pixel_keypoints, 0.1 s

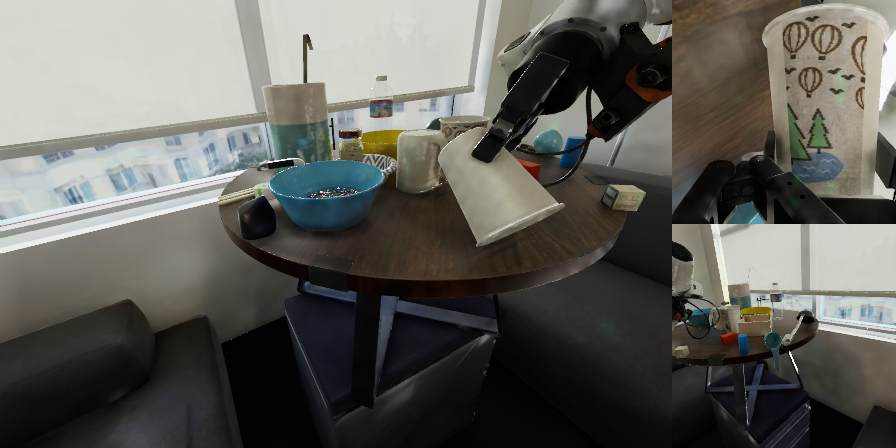R 164 -63 315, -62 78 -1, -30 -25 -92, 69. Camera 196, -7 -88 -47

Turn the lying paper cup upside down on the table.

R710295487633418433652396539
